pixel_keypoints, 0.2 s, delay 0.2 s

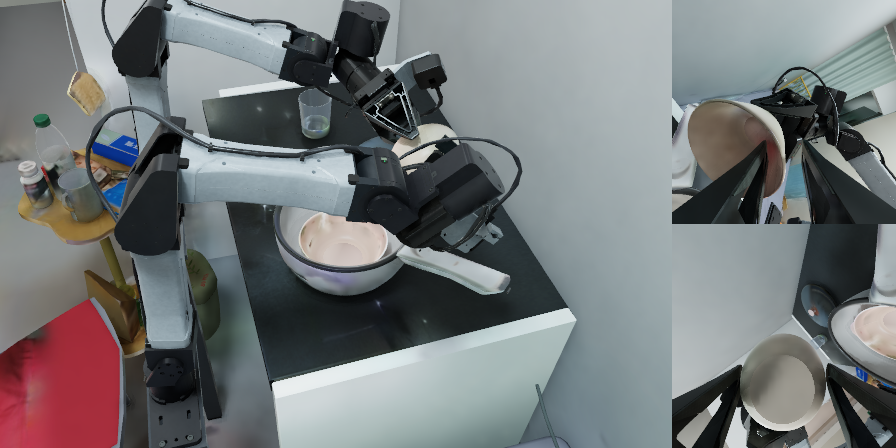R 141 -71 868, 25 -38 89, -59 67 46, 88. L 110 -120 854, 49 70 -53, -38 -37 -84, 38. Camera 852, 1 -71 -70

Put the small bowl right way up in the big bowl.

R588470500623387501575462499 L534298500576368520580378482
